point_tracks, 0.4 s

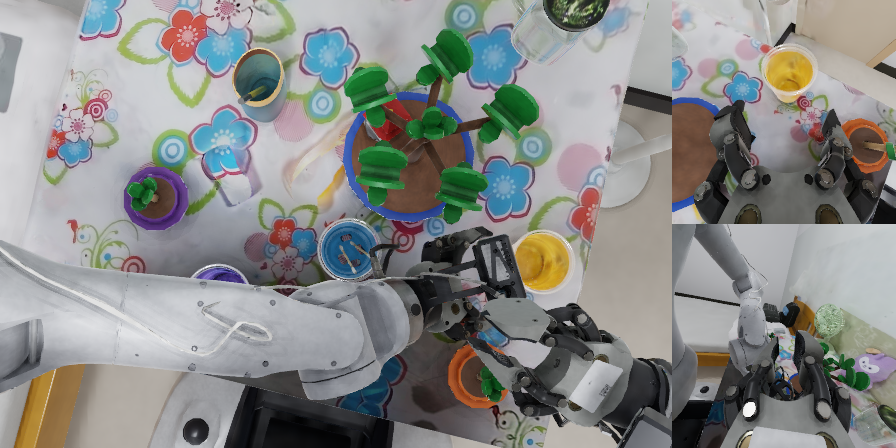R 118 85 509, -91 -39 -15, 42 -89 -20, 20. L 184 61 775, 78 -21 59, 30 95 -5, 96. Camera 849, 2 -6 -100
0: (613.2, 386.1, 0.527)
1: (473.4, 353.5, 0.513)
2: (497.2, 309.9, 0.505)
10: (419.3, 303.5, 0.704)
11: (503.8, 320.9, 0.772)
12: (474.1, 229.0, 0.778)

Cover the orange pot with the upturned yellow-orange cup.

0: (613.2, 385.9, 0.527)
1: (473.2, 353.9, 0.513)
2: (497.3, 309.6, 0.505)
10: (430.0, 303.9, 0.714)
11: (516.6, 318.1, 0.778)
12: (484.3, 227.2, 0.783)
